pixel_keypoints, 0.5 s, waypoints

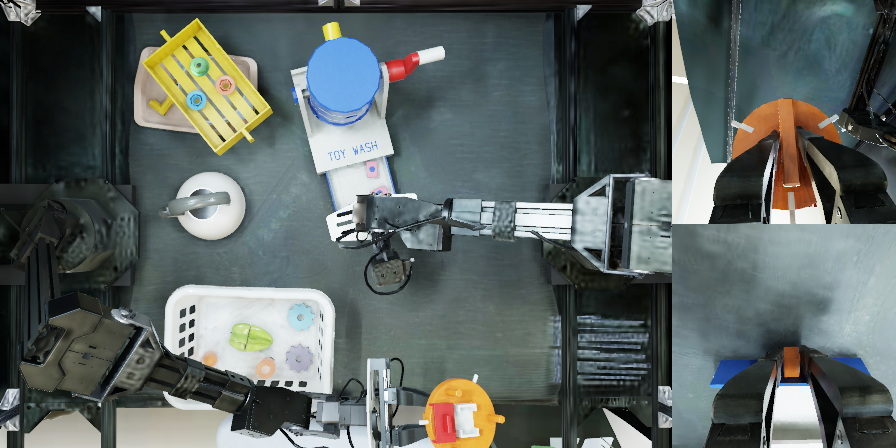R 60 -18 849, 0 1 100, -97 24 0, 12. L 150 255 613, 96 -11 -27, -3 -96 27, 12. Camera 870, 1 -1 -100

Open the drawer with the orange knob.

R545526498544521498533525498 L525786500611774497613799503
